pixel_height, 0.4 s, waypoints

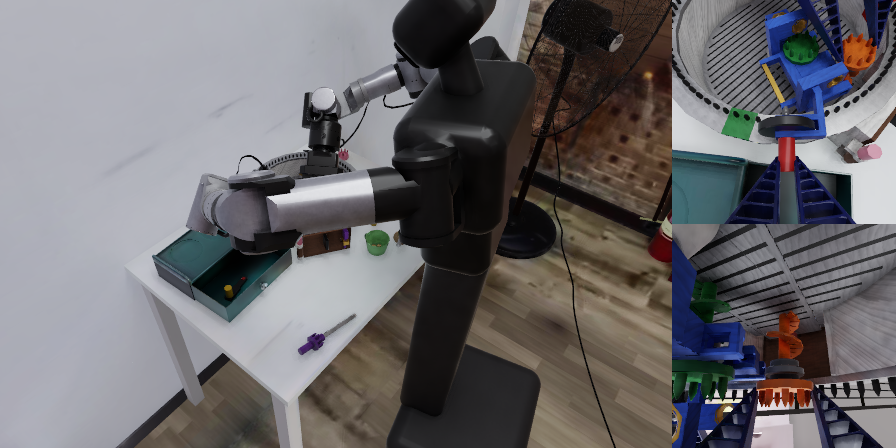R -39 934 1034, -8 71 -70, 99 1 -10, 45. L -173 916 959, 33 71 62, 88 1 -47, 14. Camera 1044, 0 70 72, 100 -1 0

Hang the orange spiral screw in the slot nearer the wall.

R321209104500500500455 L267221128500500500486
